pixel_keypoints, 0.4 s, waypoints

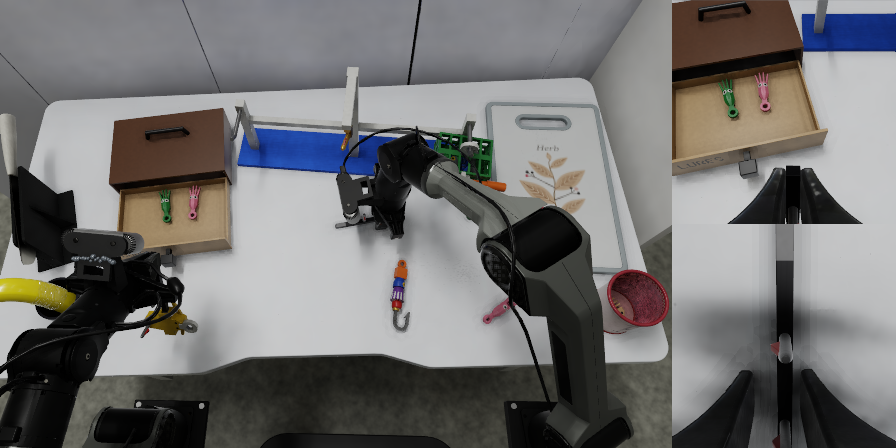R 82 -11 905, -12 44 89, -18 -89 42, 24. L -266 54 679, 11 -38 92, 99 8 -9, 7. Camera 844, -4 -40 -92

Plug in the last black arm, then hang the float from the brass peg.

R556443502543497508541483496 L265623489318552490305551489
